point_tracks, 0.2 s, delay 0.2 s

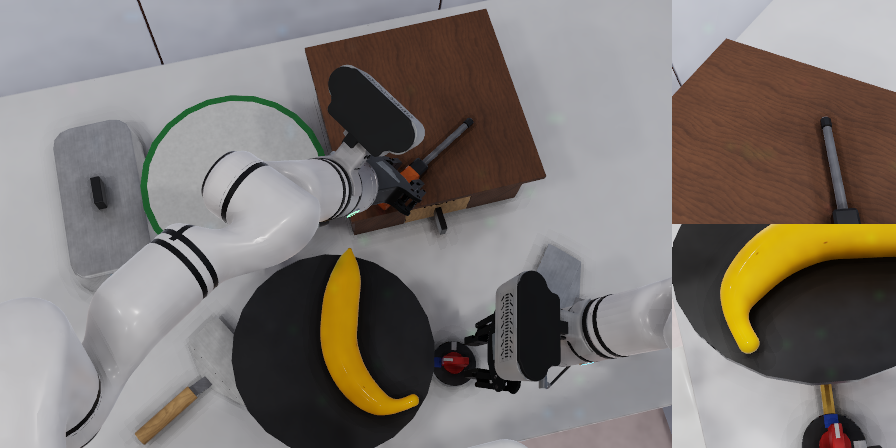R 159 152 955, -44 26 86, 6 -94 32, 32. L 77 -54 953, 43 -11 90, 69 68 -24, 29. Camera 1024, 0 -33 -94
0: (544.4, 342.1, 0.852)
1: (475.2, 379.9, 0.946)
2: (475.6, 334.8, 0.963)
10: (361.5, 183.4, 0.845)
11: (418.7, 191.2, 0.947)
12: (388.2, 162.3, 0.959)

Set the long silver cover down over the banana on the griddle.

0: (544.6, 342.2, 0.852)
1: (475.4, 380.3, 0.946)
2: (475.7, 334.8, 0.963)
10: (348.2, 180.0, 0.823)
11: (407.4, 187.7, 0.926)
12: (374.7, 158.3, 0.938)
